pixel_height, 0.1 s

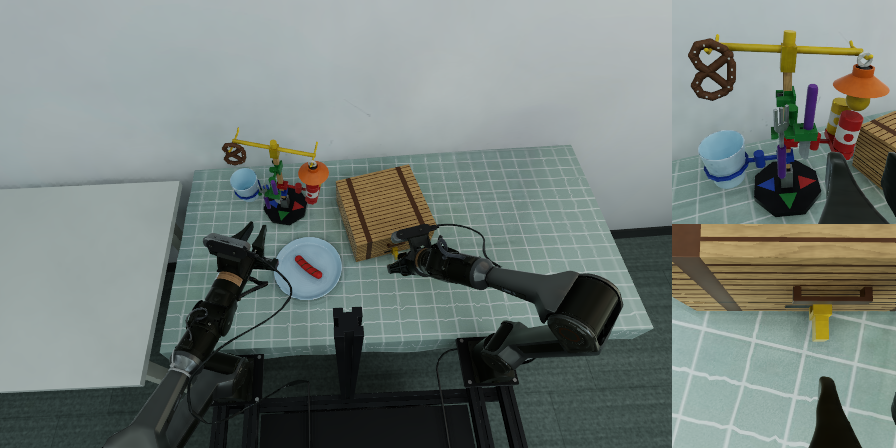R 163 890 403, -12 87 48, 97 0 25, 31. L -188 725 402, 26 15 95, 96 5 -27, 23. Camera 981, -2 87 50, 100 2 0

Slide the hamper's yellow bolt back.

R408259093500499500501 L257230256500500500501
